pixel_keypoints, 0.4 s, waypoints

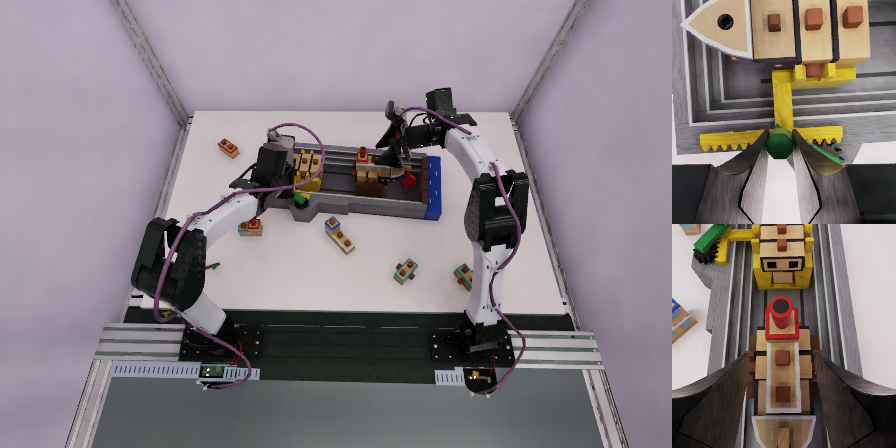R 115 -193 984, -92 8 37, 11 -87 47, 53. L -136 -111 1004, 14 -36 92, 98 14 -10, 18. Camera 935, -2 -48 -88

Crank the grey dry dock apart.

R586382500541411497543377501 L436460497455443499445441498
